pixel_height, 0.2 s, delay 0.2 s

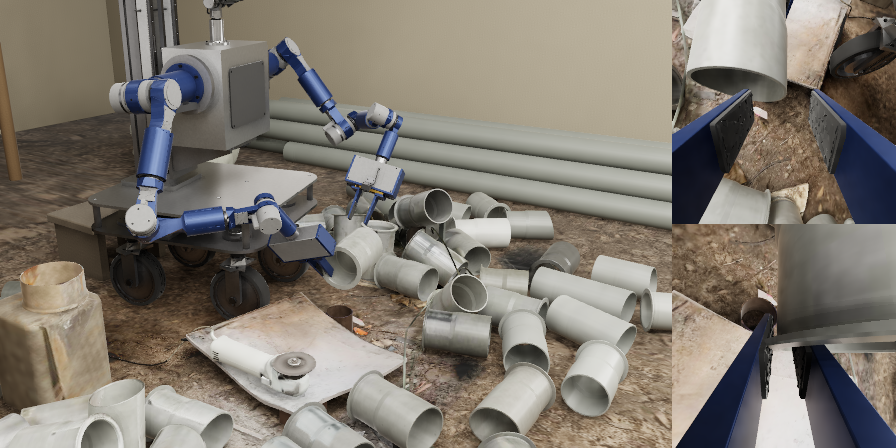R -26 751 1687, 48 77 42, 86 -31 -42, 13. L 65 660 1864, -37 81 -46, -89 -17 42, 42. Camera 967, 0 34 94, 100 0 0

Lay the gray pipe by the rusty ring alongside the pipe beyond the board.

R327270219500500499487 L358214316500500501462
